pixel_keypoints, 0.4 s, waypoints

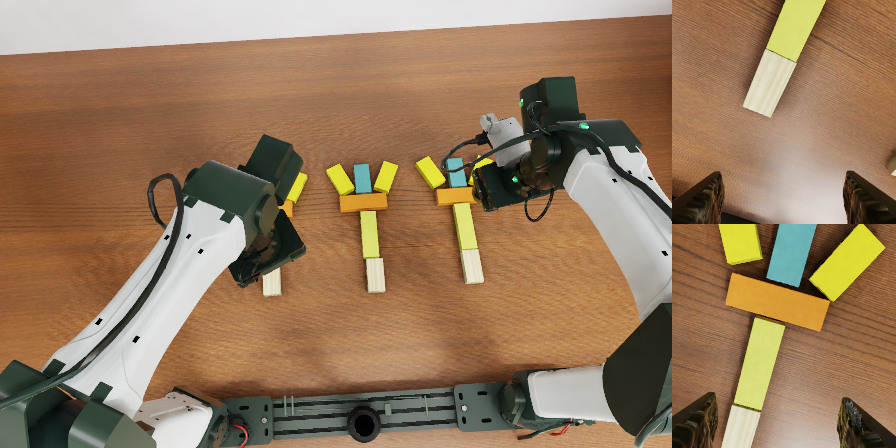R 257 -56 721, -8 12 99, 95 -28 11, 57. L -100 58 674, 2 35 94, 87 -48 16, 58. Camera 787, -1 -33 -94

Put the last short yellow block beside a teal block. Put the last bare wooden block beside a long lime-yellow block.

R761477426692518439746512425 L306520473357518487320581477
